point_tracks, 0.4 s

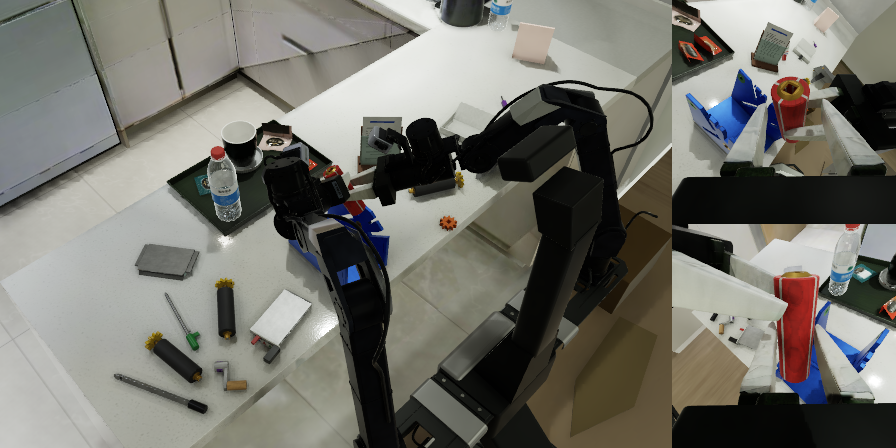R 18 -67 1238, -93 21 31, 12 -63 77, 36. L -7 -78 1200, 36 -41 84, 84 -25 -49, 52. Camera 1148, 0 -66 -75
0: (404.1, 175.7, 1.201)
1: (343.9, 198.5, 1.217)
2: (346.9, 181.7, 1.259)
10: (306.9, 207.3, 1.100)
11: (348.3, 177.3, 1.182)
12: (316.8, 188.0, 1.218)

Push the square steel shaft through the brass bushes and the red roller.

0: (404.1, 175.7, 1.201)
1: (344.3, 196.4, 1.222)
2: (346.5, 183.8, 1.254)
10: (302.7, 211.2, 1.087)
11: (345.3, 181.3, 1.170)
12: (313.2, 192.5, 1.205)
